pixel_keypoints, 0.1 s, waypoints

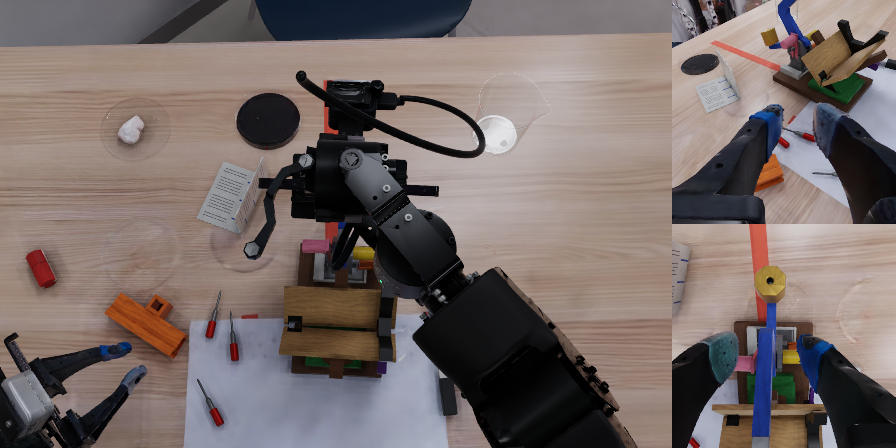R 13 -34 726, 1 1 100, 100 4 -1, 38. L -196 131 664, 79 -50 36, 59 77 -22, 19. Camera 814, 0 -33 -94

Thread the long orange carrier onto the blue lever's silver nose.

R518438464491447470542451470 L182822496309728502287681504
